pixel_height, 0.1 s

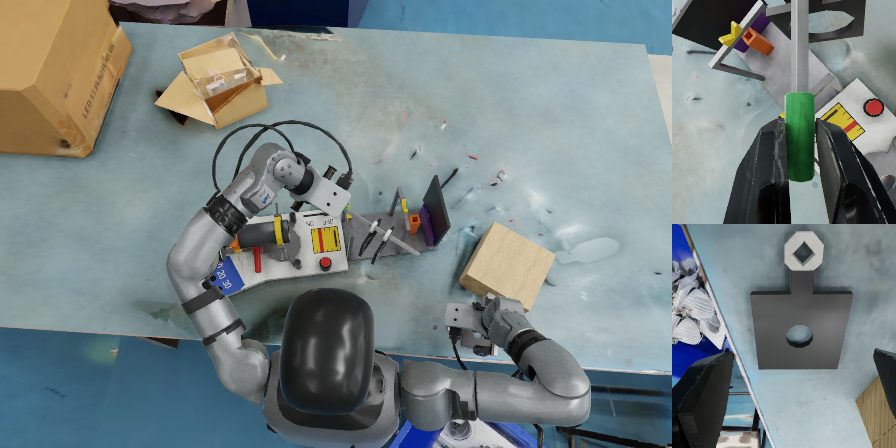R 328 937 142, 7 100 -1, 23 0 97, 79. L 14 731 345, 57 82 -1, -52 36 -78, 16. Camera 983, 2 92 38, 100 -2 0

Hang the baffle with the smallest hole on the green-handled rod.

R481331047500500499501 L336204253500500500484
